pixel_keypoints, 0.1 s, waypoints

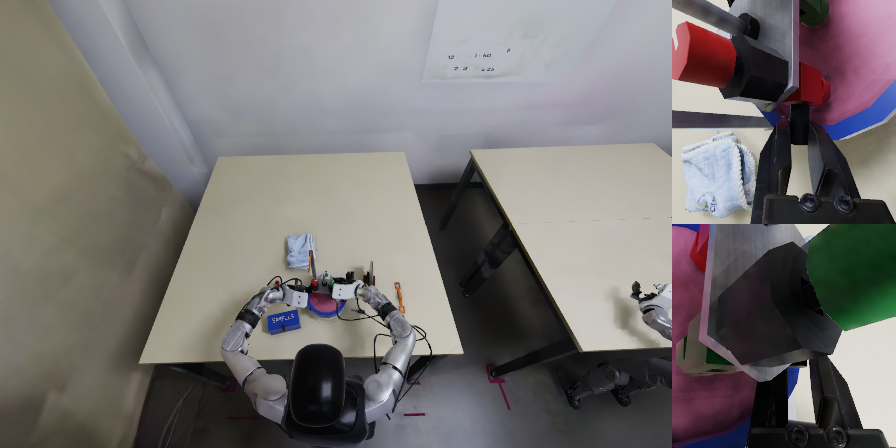R -3 226 1059, -73 -14 67, 14 -99 -6, 13. L -109 258 1030, 68 8 73, -14 99 2, 13. Camera 1072, -2 -62 -79

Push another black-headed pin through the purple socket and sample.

R522604492499591495500584496 L447606499473606496473598496
